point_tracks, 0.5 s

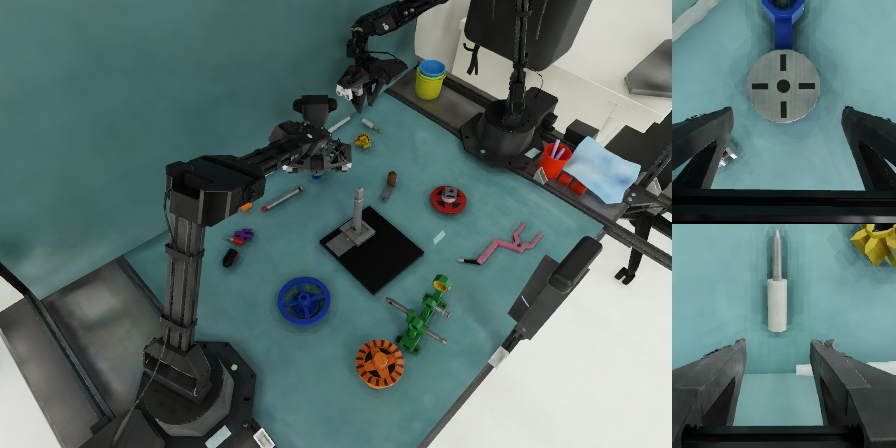R 75 -315 1197, 8 67 74, -71 56 -43, 36. L -44 -134 1061, -2 14 99, 100 -3 3, 66. Camera 824, 0 -60 -80
0: (362.4, 63.2, 1.109)
1: (371.3, 100.8, 1.209)
2: (356.9, 110.1, 1.185)
10: (316.3, 151.8, 0.942)
11: (335.5, 166.4, 1.062)
12: (299.1, 167.5, 1.060)

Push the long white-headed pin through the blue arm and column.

0: (362.6, 62.9, 1.110)
1: (371.5, 100.6, 1.210)
2: (357.0, 110.0, 1.186)
10: (314.5, 148.1, 0.939)
11: (333.9, 162.5, 1.060)
12: (297.0, 163.7, 1.057)
